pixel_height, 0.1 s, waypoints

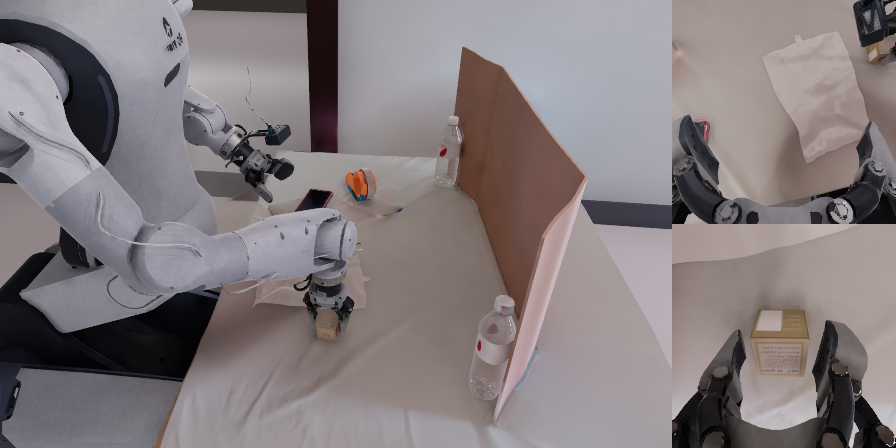R -14 798 765, 1 100 9, 97 1 -23, 62. L -125 622 1034, 76 60 -24, -28 -3 -96, 126. Camera 827, 0 57 82, 100 0 0

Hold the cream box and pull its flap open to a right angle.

R329322029500500500484
